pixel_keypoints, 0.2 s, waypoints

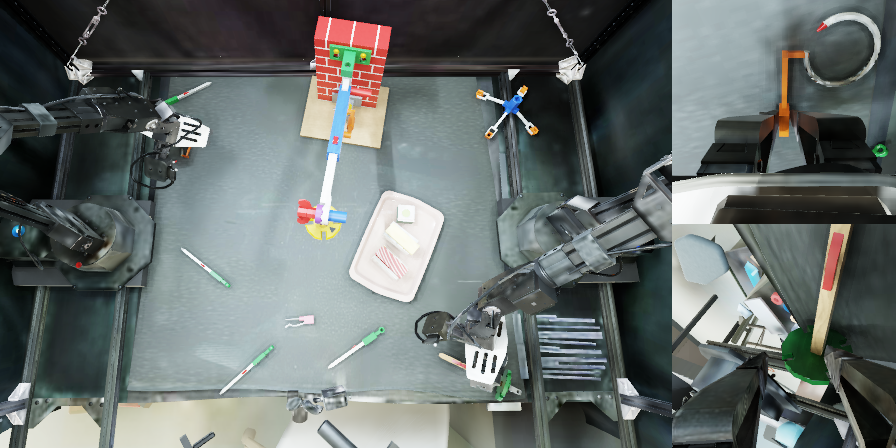R 290 292 765, 19 77 61, 42 -62 66, 35. L -330 -206 933, 2 -1 100, -97 -24 1, 7. Camera 877, 1 -23 -97

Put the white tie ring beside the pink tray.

R654672500647749497653709502 L337339436355358444364361444
